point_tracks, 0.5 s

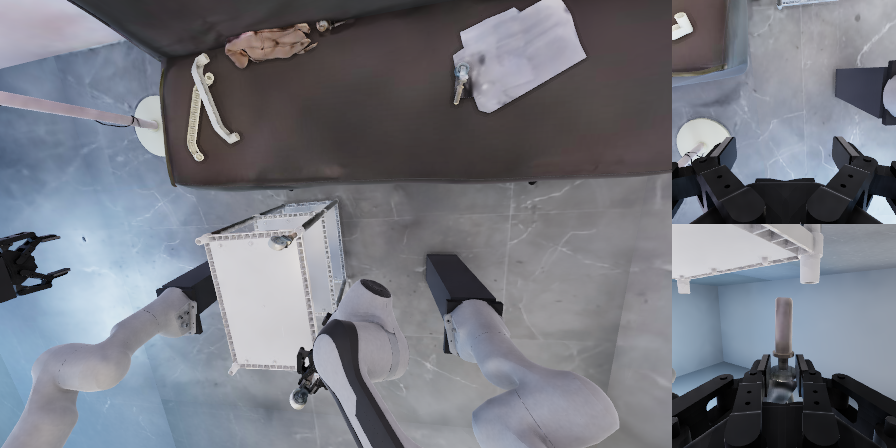R -68 401 596, -46 83 33, 87 49 -4, 22. L -735 80 632, 16 -24 96, 2 97 24, 85. Camera 882, -17 23 -96
0: (330.5, 352.7, 0.556)
1: (301.7, 379.3, 0.597)
2: (316.3, 388.0, 0.595)
10: (-9.8, 273.8, 0.517)
11: (66.1, 272.3, 0.645)
12: (54.5, 235.2, 0.620)

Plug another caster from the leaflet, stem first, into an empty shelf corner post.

0: (333.8, 369.8, 0.571)
1: (308.0, 398.8, 0.605)
2: (314.7, 402.8, 0.604)
